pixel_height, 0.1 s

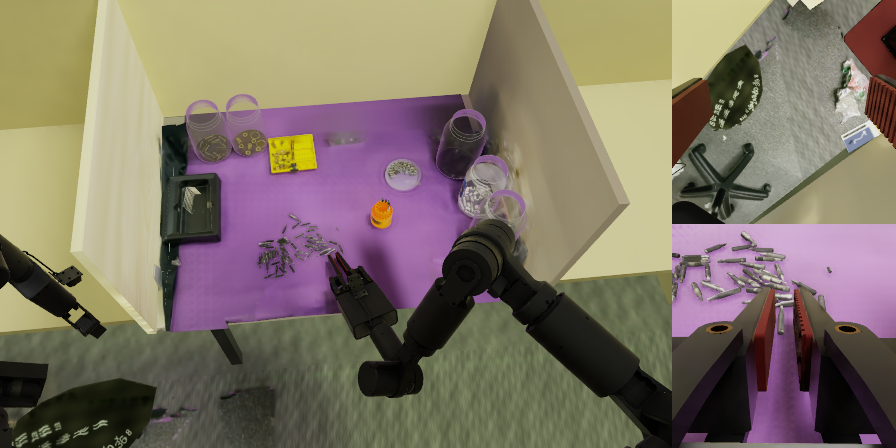R 0 1131 544, -37 39 84, 92 2 40, 11. L -467 967 347, 4 100 2, 79 -2 -62, 86. Camera 1155, 0 87 49, 100 0 0

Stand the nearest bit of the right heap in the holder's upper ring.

R335261022501499500502
